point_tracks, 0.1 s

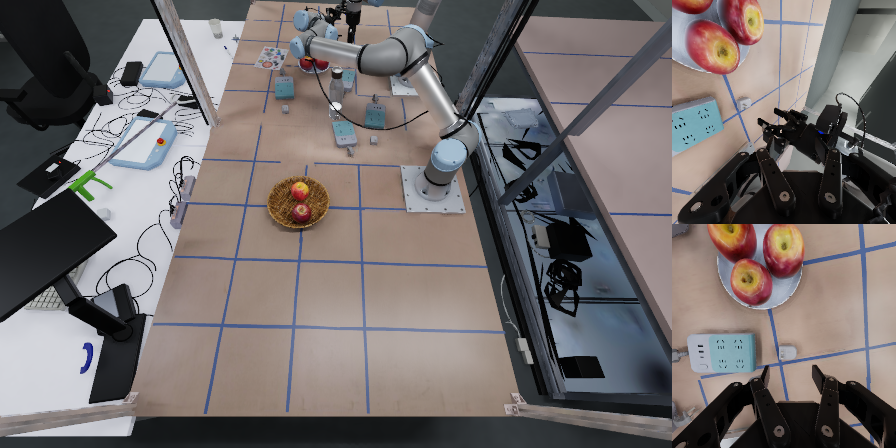R 82 -992 1593, -4 49 87, 19 -85 48, 68. L 17 -993 1453, 54 -41 74, -4 -89 -46, 68. Camera 1024, 4 -49 -87
0: (352.7, 21.0, 1.488)
1: (349.5, 49.4, 1.572)
2: (352.1, 40.6, 1.615)
10: (326.1, 25.3, 1.365)
11: (339.2, 17.1, 1.433)
12: (339.7, 37.9, 1.474)

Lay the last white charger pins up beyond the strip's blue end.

done
